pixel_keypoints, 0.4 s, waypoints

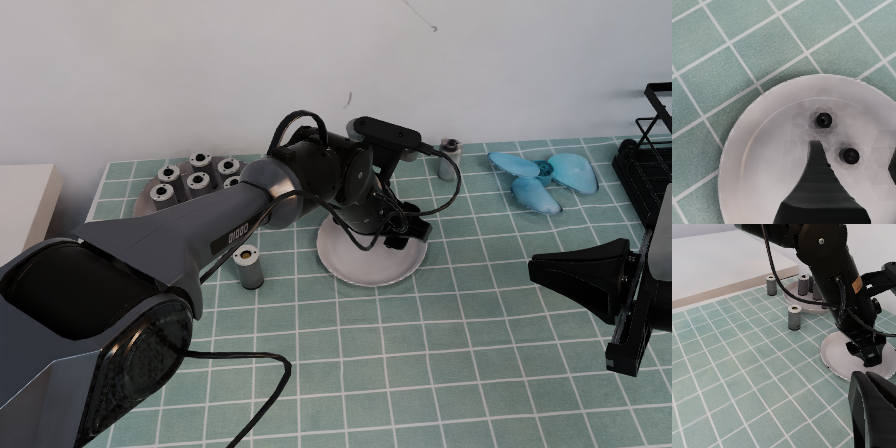R 172 37 459, -80 -12 59, 51 -65 56, 0. L 62 3 705, 31 26 91, 85 36 -39, 42. Camera 566, -5 -67 -74

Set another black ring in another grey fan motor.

R872610500 L528472511570524513536502506
